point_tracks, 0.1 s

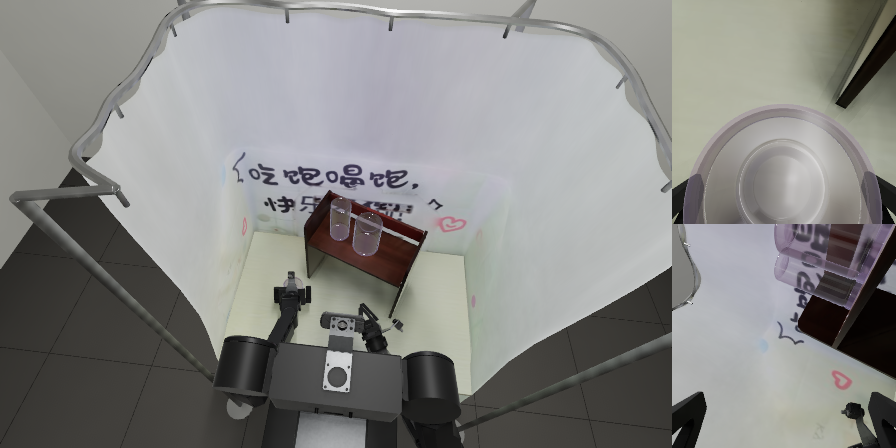R 88 281 1241, -36 -92 13, 11 10 99, 100. L -173 266 1524, -4 -18 98, 100 -2 4, 98. Camera 1461, 2 -57 -82
0: (376.2, 343.6, 1.225)
1: (361.8, 311.0, 1.181)
2: (363.2, 306.5, 1.300)
10: (291.5, 300.6, 1.407)
11: (308.2, 288.9, 1.527)
12: (279.1, 289.6, 1.522)

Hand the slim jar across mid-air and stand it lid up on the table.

0: (376.1, 343.6, 1.225)
1: (361.9, 311.0, 1.181)
2: (363.1, 306.5, 1.300)
10: (291.4, 302.1, 1.382)
11: (308.6, 289.6, 1.502)
12: (278.6, 290.4, 1.497)
